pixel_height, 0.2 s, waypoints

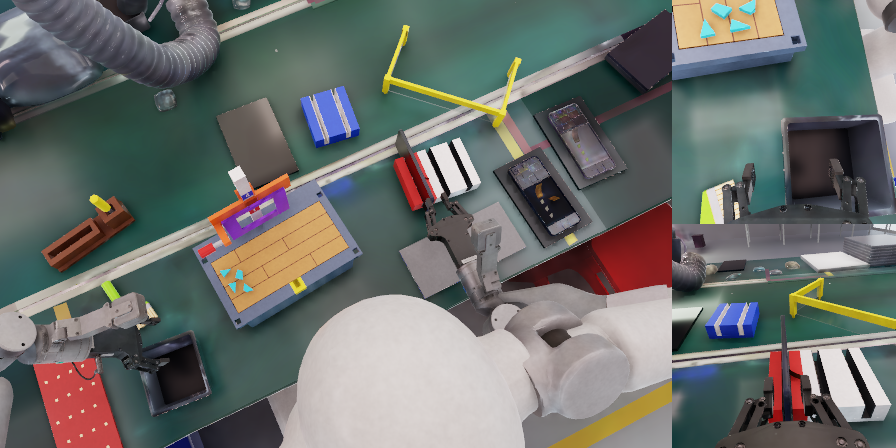R 197 938 324, -35 16 92, 94 1 35, 25. L -323 944 66, 57 82 8, 35 -16 -92, 70. Camera 1037, 0 96 29, 100 0 0

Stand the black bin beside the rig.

R438204100500500500501 L156342090499500500460
